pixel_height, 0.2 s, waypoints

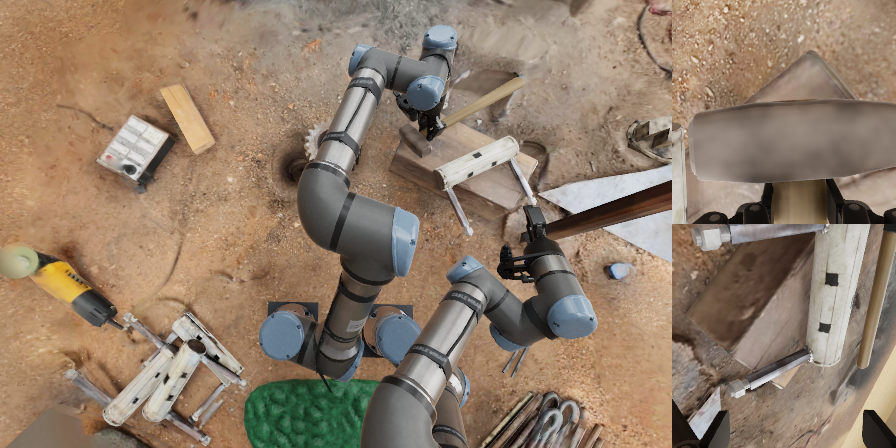R 479 829 191, 17 63 76, -32 -70 64, 88. L 268 947 492, 12 95 -27, -43 30 85, 37. Camera 1133, -1 98 22, 100 1 0

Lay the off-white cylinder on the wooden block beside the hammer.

R527220304500500500499 L426138174526524511463
